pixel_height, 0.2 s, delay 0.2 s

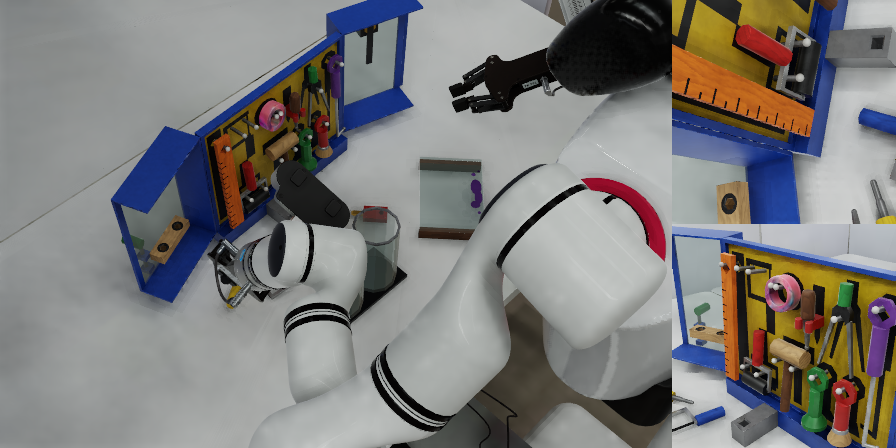R 177 885 895, -91 42 -6, -6 0 100, 22. L -134 938 631, -34 81 48, 72 55 -42, 14. Camera 1050, 0 80 60, 100 0 0

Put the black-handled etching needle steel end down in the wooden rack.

R461097165500500500499 L205244142469542538486
